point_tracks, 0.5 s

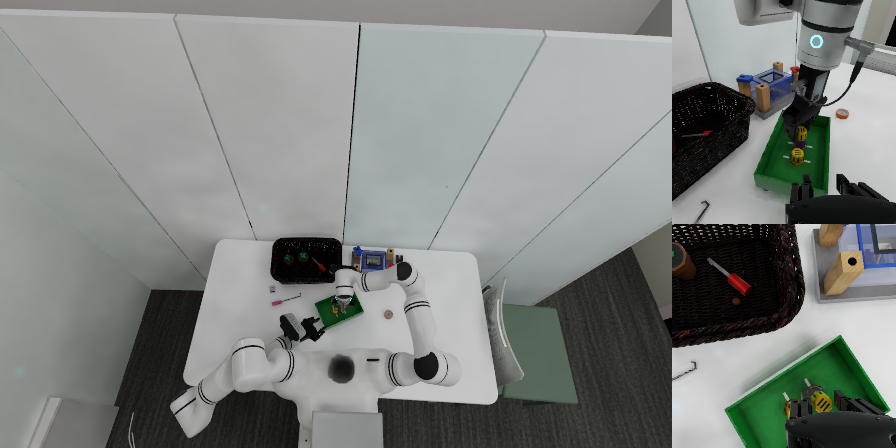R 30 322 1417, 1 38 93, 99 10 -5, 29. L -62 383 1340, 61 -12 78, 63 68 -38, 29. Camera 1462, 1 -50 -86
0: (343.7, 298.6, 1.306)
1: (337.4, 303.4, 1.418)
2: (349.4, 304.7, 1.416)
10: (298.0, 336.3, 1.246)
11: (323.8, 329.7, 1.330)
12: (315.9, 319.6, 1.349)

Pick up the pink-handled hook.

0: (344.2, 296.8, 1.281)
1: (337.7, 301.8, 1.394)
2: (349.8, 303.1, 1.391)
10: (291.1, 326.4, 1.263)
11: (314.7, 322.8, 1.354)
12: (308.9, 314.2, 1.370)
